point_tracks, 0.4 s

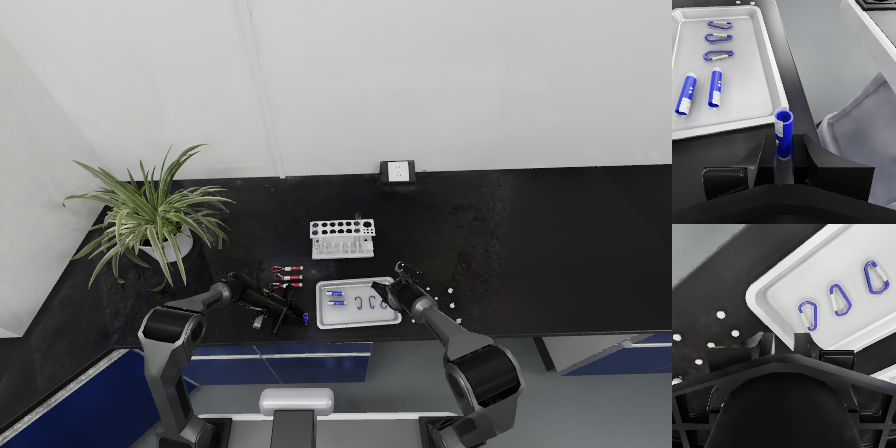R 179 235 899, 10 37 92, -84 -46 28, 18. L -103 287 903, 77 52 37, -17 72 -67, 12. Camera 921, -3 -63 -77
0: (399.6, 296.7, 0.788)
1: (401.5, 306.0, 0.894)
2: (390.2, 299.3, 0.904)
10: (267.7, 302.5, 0.859)
11: (300.4, 324.6, 0.893)
12: (303.0, 314.6, 0.914)

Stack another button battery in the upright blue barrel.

0: (411.1, 303.3, 0.796)
1: (413.9, 312.1, 0.899)
2: (402.7, 304.4, 0.912)
10: (267.7, 302.6, 0.859)
11: (300.9, 322.8, 0.896)
12: (302.5, 316.5, 0.910)
